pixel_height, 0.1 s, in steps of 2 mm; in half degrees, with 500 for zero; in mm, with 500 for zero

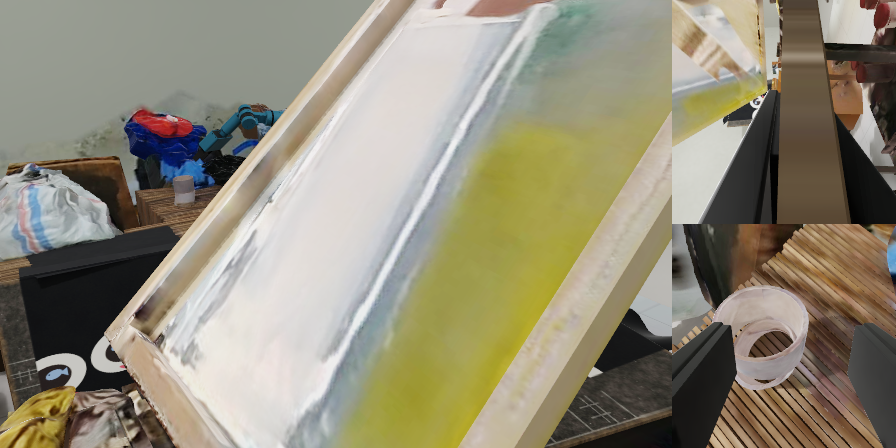R -587 602 2485, -72 69 12, 29 14 95, 46. L 428 660 1580, -56 0 -83, 0 100 0, 6. Camera 1394, 0 34 94, 100 0 0

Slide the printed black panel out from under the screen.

R199158395500499500501 L482251367500499500494
